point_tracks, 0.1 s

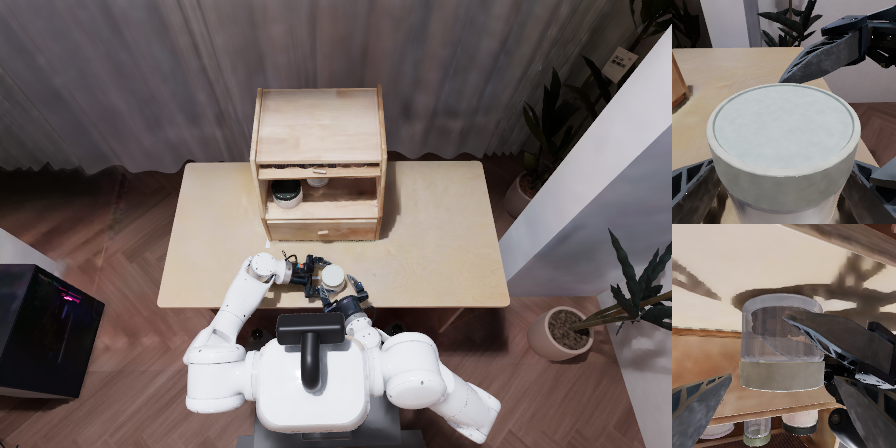R 0 191 1337, -34 -62 71, -93 32 -16, 86. L -10 193 1399, 92 19 33, -2 89 -46, 77. Camera 1350, -1 -46 -89
0: (349.1, 310.6, 1.252)
1: (351.0, 276.8, 1.346)
2: (320.7, 288.0, 1.329)
10: (299.5, 275.0, 1.360)
11: (332.6, 294.1, 1.377)
12: (333.3, 267.0, 1.422)

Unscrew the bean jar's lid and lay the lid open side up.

0: (348.0, 308.1, 1.261)
1: (349.9, 274.8, 1.355)
2: (319.8, 285.9, 1.338)
10: (299.5, 275.1, 1.360)
11: (332.8, 288.3, 1.386)
12: (333.1, 272.6, 1.412)
